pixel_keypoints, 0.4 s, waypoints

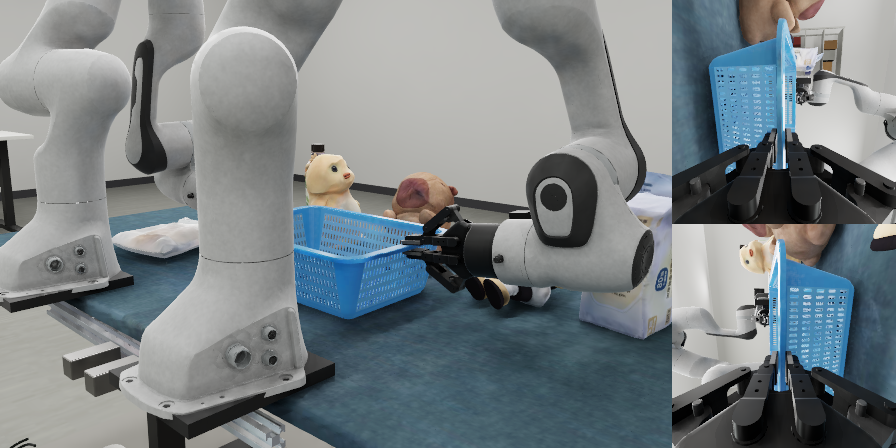R 120 34 958, -71 -2 70, 10 99 12, 8. L -140 -20 1206, 72 26 -64, 8 -95 -29, 9. Camera 342, 0 -98 -21

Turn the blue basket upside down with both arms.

R635505494566493495566513494 L382439491420455492420470490
